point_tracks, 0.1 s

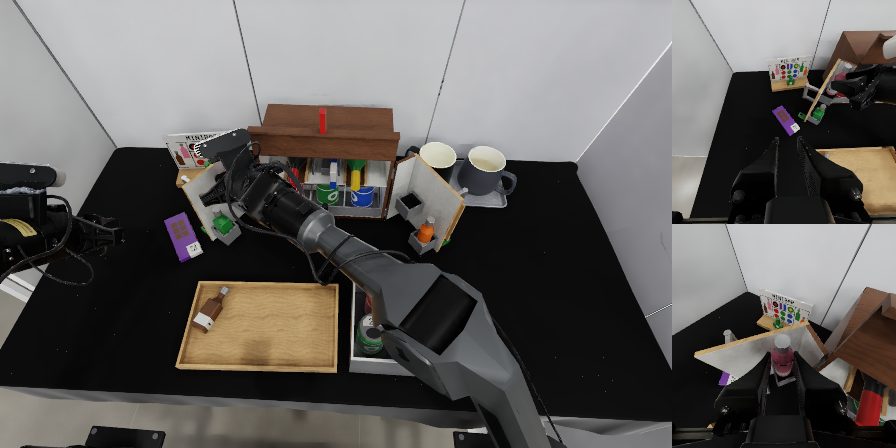R -192 -90 639, -47 -26 84, 83 -46 32, 27. L -341 2 500, 3 -15 99, 100 4 -3, 22. Camera 638, 0 -57 -82
0: (250.3, 186.1, 0.538)
1: (221.8, 180.9, 0.632)
2: (244.8, 170.5, 0.647)
10: (26.2, 241.8, 0.381)
11: (116.6, 226.2, 0.500)
12: (88.2, 225.1, 0.501)

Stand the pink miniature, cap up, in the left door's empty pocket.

0: (250.7, 186.5, 0.541)
1: (223.3, 180.7, 0.635)
2: (244.1, 171.3, 0.649)
10: (26.2, 241.8, 0.381)
11: (116.9, 226.3, 0.500)
12: (87.9, 225.2, 0.501)
